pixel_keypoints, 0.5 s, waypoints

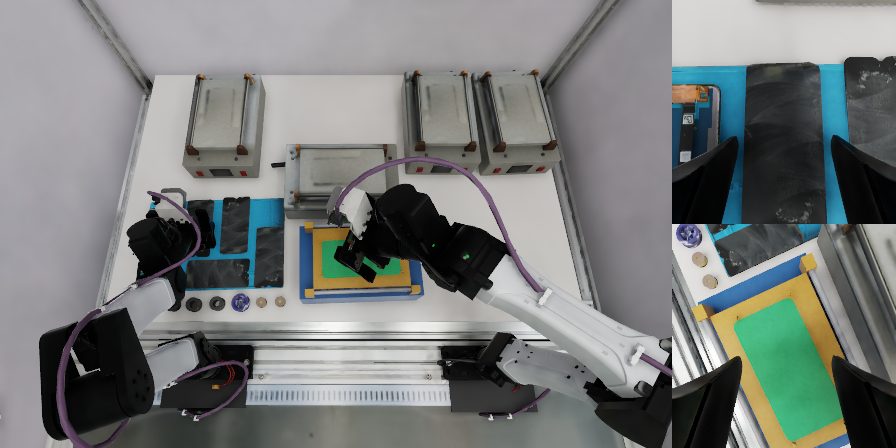R 32 37 673, -70 -4 72, 37 -87 31, 73. L -342 2 869, -2 -61 79, 100 -3 0, 73. Camera 844, 0 -34 -94

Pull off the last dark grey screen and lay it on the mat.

R570539500507565499527495502 L317557332364503361317506361
